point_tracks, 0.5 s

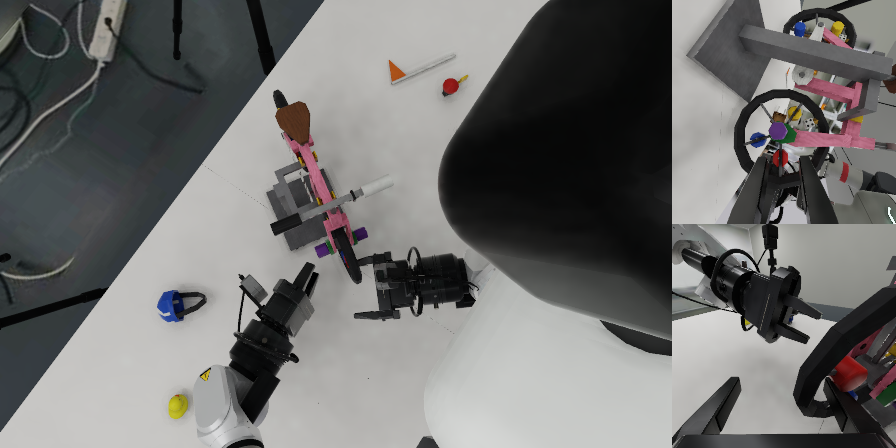R 42 124 815, -96 16 21, -11 -97 20, 86. L -44 93 792, 40 -82 40, -15 -49 -86, 31. Camera 928, 0 -16 -99
0: (422.1, 281.4, 0.790)
1: (361.6, 318.1, 0.805)
2: (354.6, 261.9, 0.826)
10: (281.9, 335.3, 0.743)
11: (308.9, 269.1, 0.770)
12: (314.4, 280.1, 0.814)

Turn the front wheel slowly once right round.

0: (423.2, 284.8, 0.768)
1: (357.5, 318.2, 0.767)
2: (355.1, 261.1, 0.806)
10: (281.9, 335.2, 0.743)
11: (309.0, 269.0, 0.770)
12: (314.5, 280.1, 0.814)
